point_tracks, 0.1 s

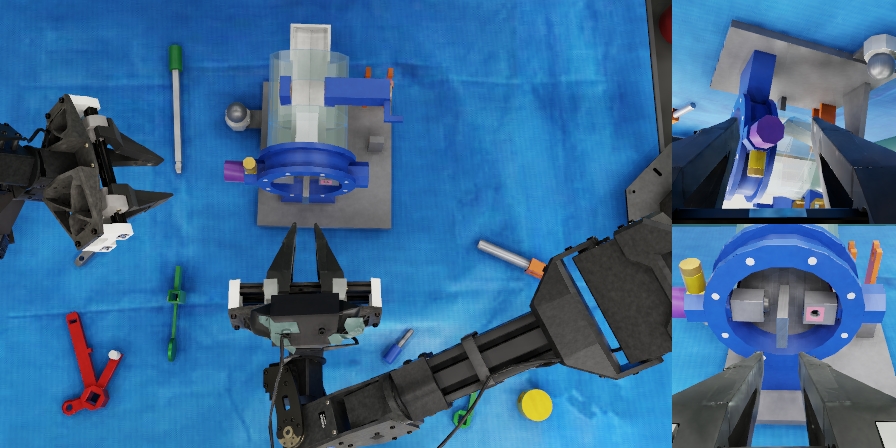R -33 11 701, -3 -89 46, 100 -1 4, 15. L -193 -48 703, 60 3 80, -33 -90 28, 33. Camera 809, 2 -21 -98
0: (306.1, 344.0, 0.647)
1: (288.7, 234.2, 0.701)
2: (321.3, 233.8, 0.702)
10: (47.4, 168.7, 0.608)
11: (148.6, 157.5, 0.711)
12: (161.1, 201.5, 0.696)

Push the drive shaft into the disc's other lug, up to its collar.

0: (306.3, 344.0, 0.646)
1: (289.1, 234.2, 0.700)
2: (321.1, 233.8, 0.702)
10: (34.2, 190.7, 0.603)
11: (123.9, 174.1, 0.715)
12: (142.4, 216.3, 0.702)
